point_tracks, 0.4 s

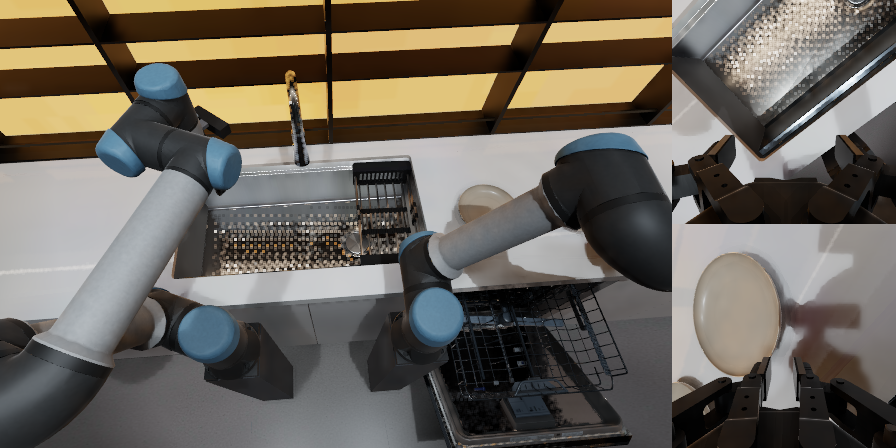R 830 28 1042, -21 0 98, 51 85 11, 21. L -307 -100 870, -2 49 87, 81 52 -28, 85. Camera 1027, 0 -48 -87
0: (673.5, 234.9, 0.924)
1: (623.5, 227.6, 1.039)
2: (629.5, 239.7, 1.044)
10: (191.0, 148.0, 0.766)
11: (223.2, 192.9, 0.856)
12: (192.0, 171.4, 0.885)

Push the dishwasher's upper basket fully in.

0: (686.3, 233.9, 0.895)
1: (632.9, 228.0, 1.010)
2: (640.2, 240.0, 1.014)
